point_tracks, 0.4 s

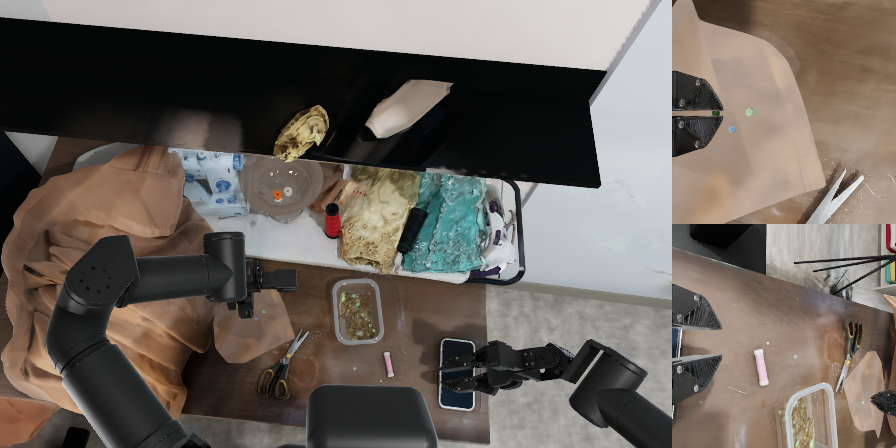R 240 322 1174, -72 30 62, 3 -89 46, 24. L -211 207 1304, -2 47 88, 8 88 -46, 6. Camera 1281, 2 -46 -89
0: (498.0, 366.0, 1.099)
1: (448.1, 384.0, 1.164)
2: (446.8, 363.2, 1.184)
10: (241.3, 292.7, 1.197)
11: (247.8, 315.9, 1.297)
12: (247.8, 305.3, 1.310)

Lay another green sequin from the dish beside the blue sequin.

0: (498.1, 366.0, 1.099)
1: (448.1, 384.1, 1.163)
2: (446.9, 363.1, 1.184)
10: (239.3, 293.2, 1.204)
11: (245.9, 314.8, 1.306)
12: (245.9, 306.5, 1.316)
